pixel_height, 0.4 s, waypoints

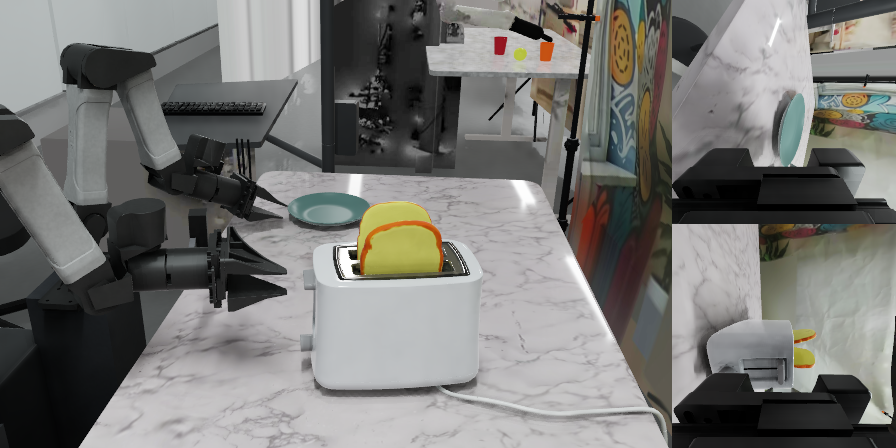R -76 414 768, 99 2 12, 3 -100 -4, 28. L -117 519 1276, 77 43 48, 37 -90 22, 24. Camera 561, 0 40 92, 100 0 0

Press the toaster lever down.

R278282143496497499500 L284210040500500499501
